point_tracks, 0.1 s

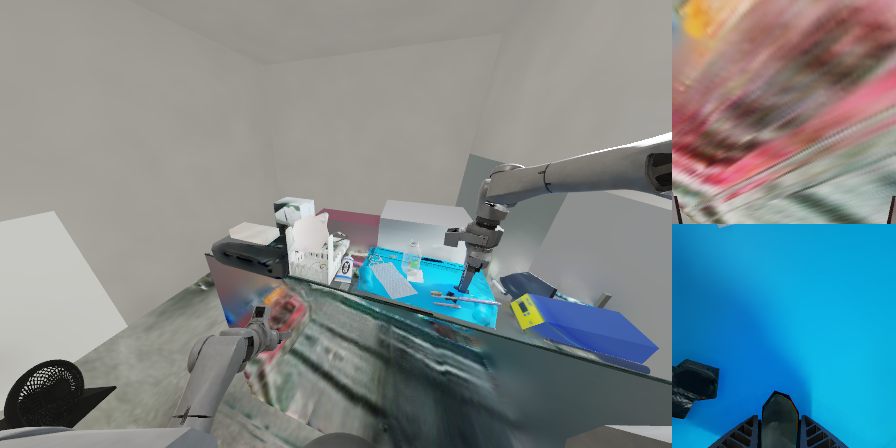R 441 219 668, -1 91 42, 54 -35 77, 20. L -239 424 742, -1 42 91, 100 0 1, 119. Base. Camera 490, 0 -91 -41
0: (473.3, 258.1, 0.617)
1: (462.5, 290.4, 0.652)
2: (462.9, 283.4, 0.683)
10: (264.0, 337.2, 0.633)
11: (292.3, 333.6, 0.743)
12: (256.2, 333.6, 0.742)
base: (0.000, 0.000, 0.000)

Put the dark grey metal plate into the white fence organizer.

0: (473.3, 257.6, 0.617)
1: (462.6, 289.6, 0.653)
2: (462.9, 283.5, 0.680)
10: (264.0, 337.1, 0.633)
11: (292.3, 333.6, 0.743)
12: (256.2, 333.6, 0.742)
